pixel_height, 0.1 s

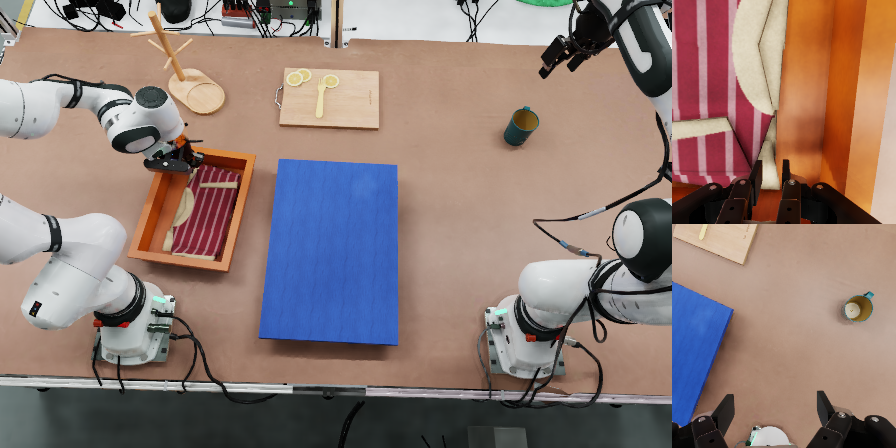R 493 778 698, -16 99 -4, 91 16 38, 79. L -428 1237 714, -4 100 3, -99 -5 10, 22. Camera 1282, 2 92 40, 100 -2 0

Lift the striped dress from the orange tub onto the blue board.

R557072504500500500499 L190166034503498500501
